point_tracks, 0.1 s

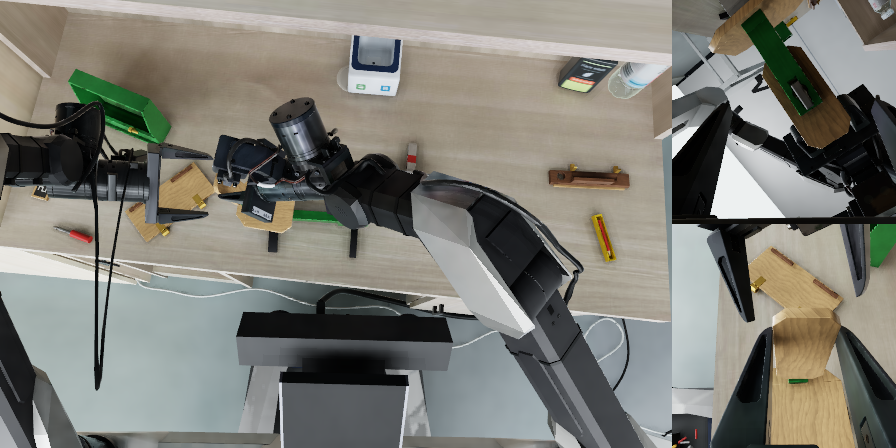R -157 -60 684, -84 -1 54, 16 -96 23, 35. L -199 -57 703, 92 3 39, 18 -91 -37, 83. Camera 830, 0 -23 -97
0: (293.3, 179.5, 0.619)
1: (223.4, 200.9, 0.677)
2: (231.6, 165.0, 0.690)
10: (113.6, 181.0, 0.657)
11: (205.2, 152.8, 0.684)
12: (199.8, 217.6, 0.722)

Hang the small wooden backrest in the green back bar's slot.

0: (292.4, 181.0, 0.619)
1: (225.2, 190.6, 0.681)
2: (228.0, 177.6, 0.686)
10: (113.7, 181.0, 0.656)
11: (205.3, 153.3, 0.684)
12: (199.9, 217.2, 0.722)
